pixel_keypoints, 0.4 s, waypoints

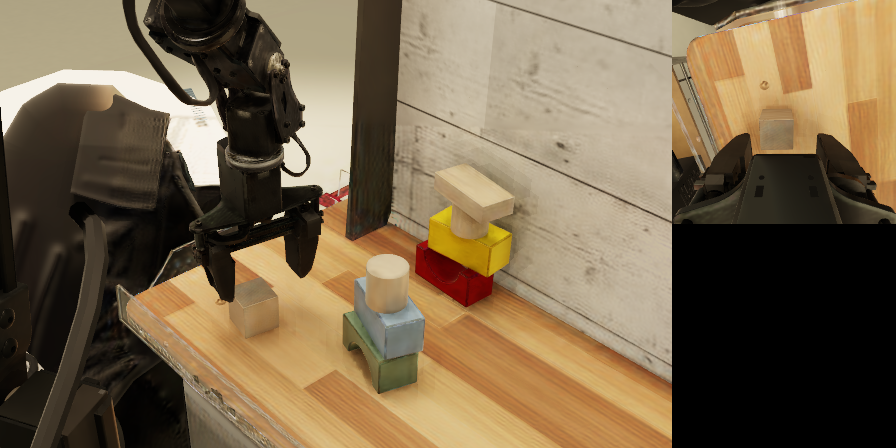R -55 33 656, 0 83 56, 87 -28 41, 51. Camera 432, 0 -84 -54

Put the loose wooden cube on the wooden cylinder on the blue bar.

R415393522378626517467580520
